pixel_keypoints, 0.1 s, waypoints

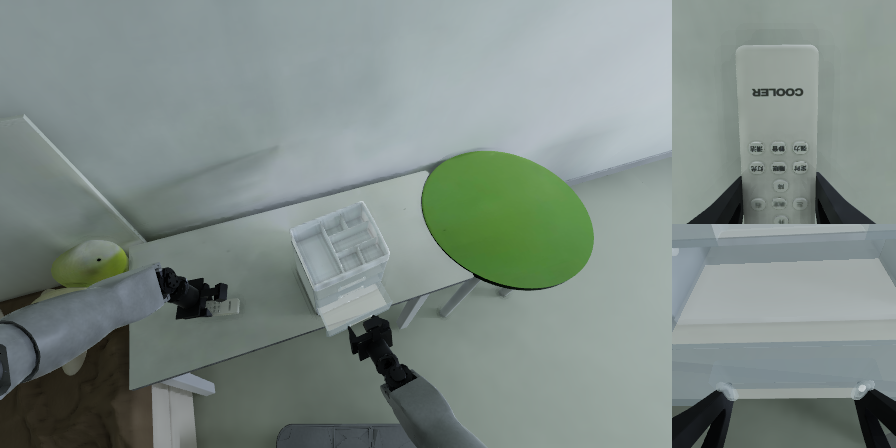R 74 291 974, -38 -46 80, 91 -32 25, 74. L -365 239 950, 24 49 84, 10 85 -52, 43. Base. Camera 998, 1 -53 -85

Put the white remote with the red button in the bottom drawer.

R549706491512668489544645493 L351615482376648486379622480 B500500500
